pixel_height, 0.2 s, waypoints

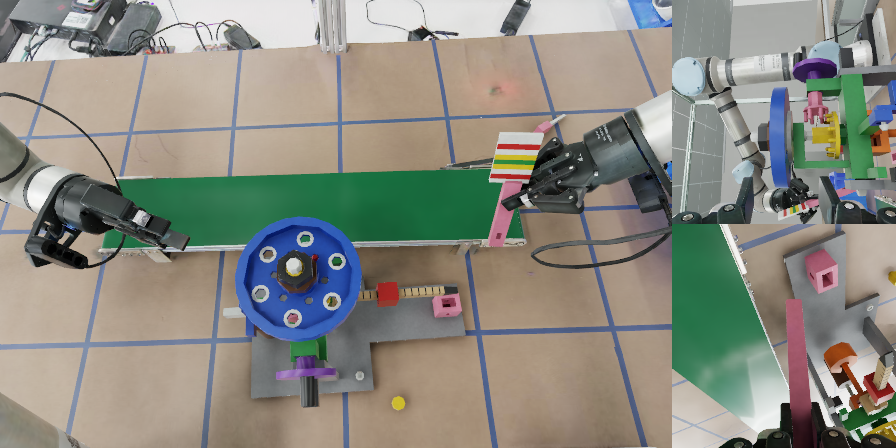R 228 567 288, -73 68 -11, -15 -31 -94, 15. L -243 518 219, 92 -10 -38, 11 99 1, 48. Camera 807, -4 91 41, 100 5 0

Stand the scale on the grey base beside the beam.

R491260194530481508485 L170234290500499500499
